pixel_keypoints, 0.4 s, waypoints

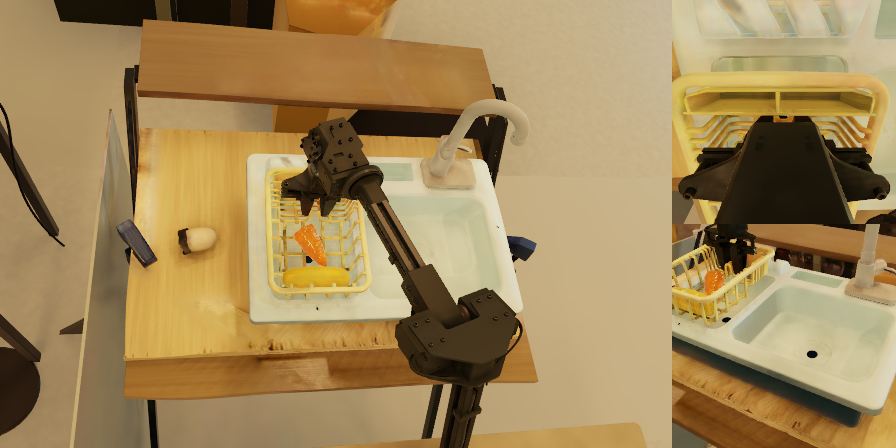R -29 -26 784, -16 48 86, 98 0 18, 18. Camera 770, 18 -46 -87

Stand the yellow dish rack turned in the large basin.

R496391476473463484488464480
